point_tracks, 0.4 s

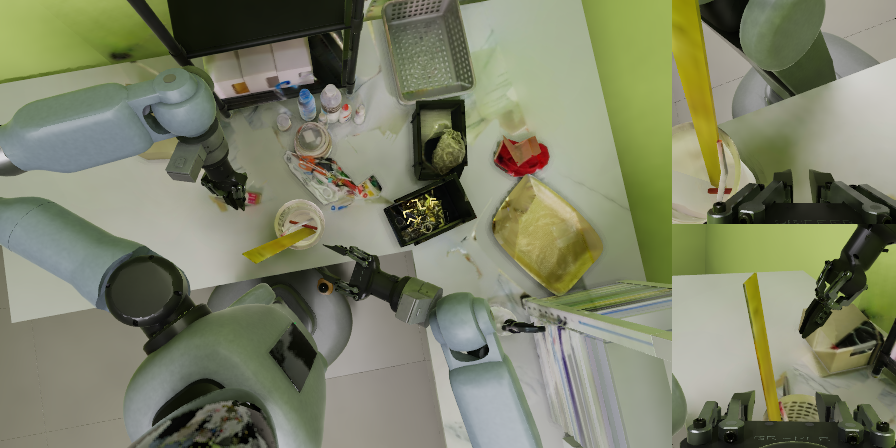R -26 71 763, -81 -31 50, 32 -95 -7, 49. L -217 -37 836, 8 51 86, -98 -14 17, 15. Camera 1052, 1 -6 -100
0: (373.2, 281.1, 0.702)
1: (317.9, 274.1, 0.765)
2: (328.4, 242.7, 0.760)
10: (221.4, 174.0, 0.733)
11: (232.5, 206.4, 0.839)
12: (246.9, 208.3, 0.833)

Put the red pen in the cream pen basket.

0: (381.3, 284.7, 0.676)
1: (323.5, 276.8, 0.739)
2: (334.6, 244.0, 0.733)
10: (221.3, 174.0, 0.733)
11: (232.6, 206.3, 0.838)
12: (246.8, 208.3, 0.833)
